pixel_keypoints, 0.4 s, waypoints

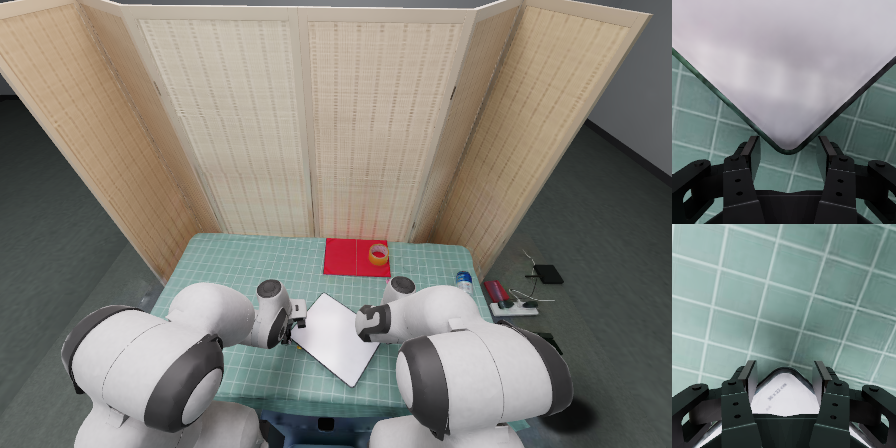R 179 405 993, -4 71 70, 16 70 -70, 44. L -177 407 991, 4 69 72, 15 71 -69, 44. Camera 1063, 0 -70 -72

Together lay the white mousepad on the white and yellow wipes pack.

R552647493543656494548681494 L451651489457687486456656494
